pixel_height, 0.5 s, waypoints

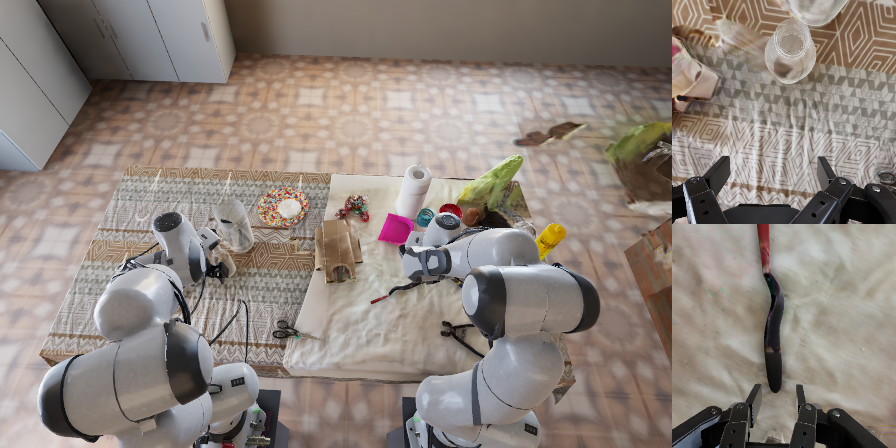R 312 1189 554, -1 100 0, -34 0 94, 39. L -397 1082 479, 0 100 0, 100 0 8, 88. Camera 1229, 1 84 54, 100 -1 0

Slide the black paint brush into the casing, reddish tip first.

R423277036501494499499 L208282147500500500499
